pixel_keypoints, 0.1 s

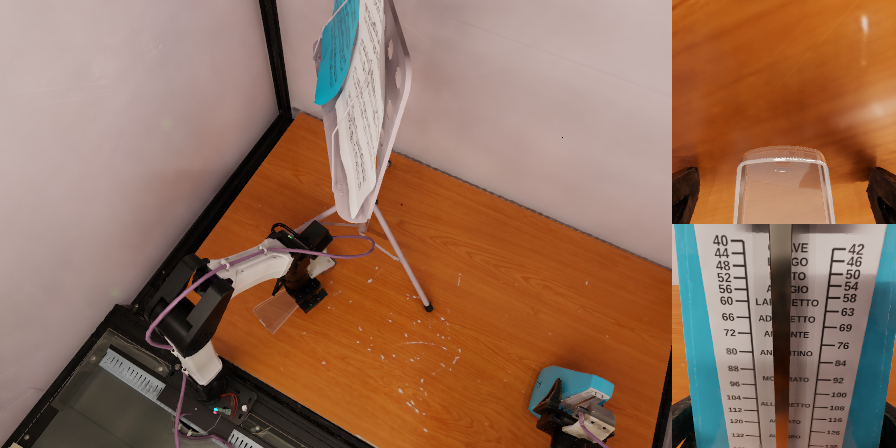R 475 339 894, 46 -68 56, 88 42 -21, 73. L -89 160 1088, 1 44 90, 67 66 -34, 88. Camera 1056, 0 -46 -89

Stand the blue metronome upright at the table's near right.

R728842500727746495752765504 L459573500479625499448575501
